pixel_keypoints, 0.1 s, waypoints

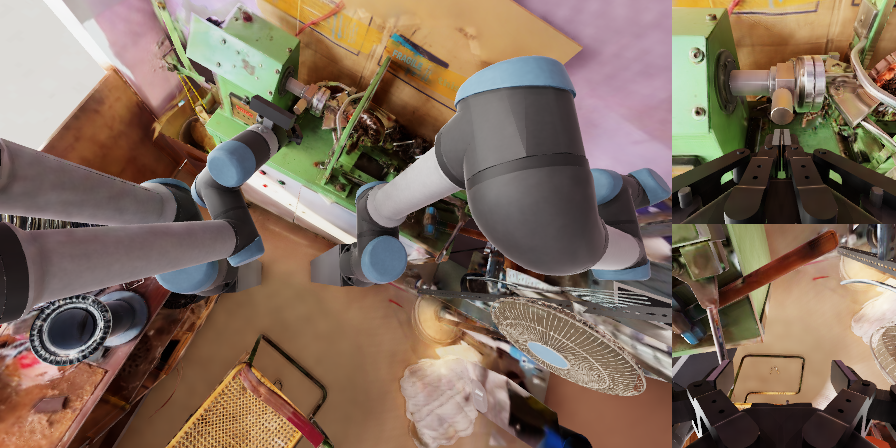R 546 41 762, -38 43 82, 78 63 3, 85. L -122 -278 676, 26 -61 75, 88 48 8, 1. Camera 828, 20 -20 -96

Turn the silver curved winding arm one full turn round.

R723494501 L439368546460348539456345540
